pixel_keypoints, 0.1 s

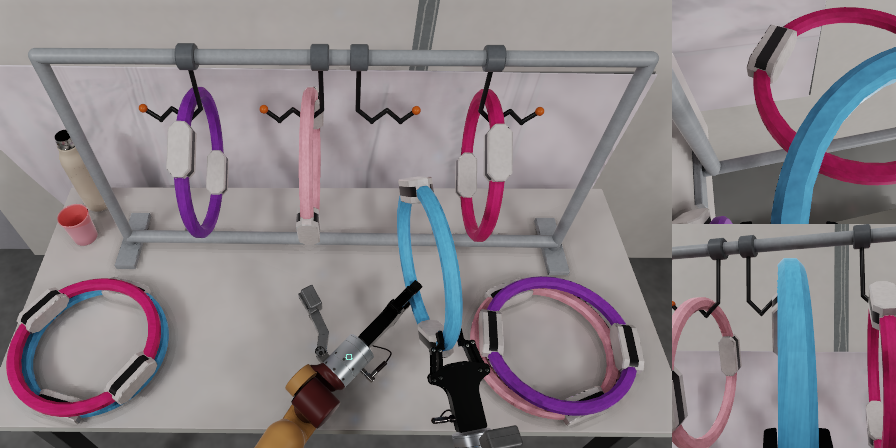R 171 168 832, -18 -95 26, 98 -16 11, 22. L 143 125 1019, 70 -63 33, 3 -44 -90, 43. Camera 1008, -1 -62 -79

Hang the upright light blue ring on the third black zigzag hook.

R632788500606667501619663499 L518680493566601488560621499
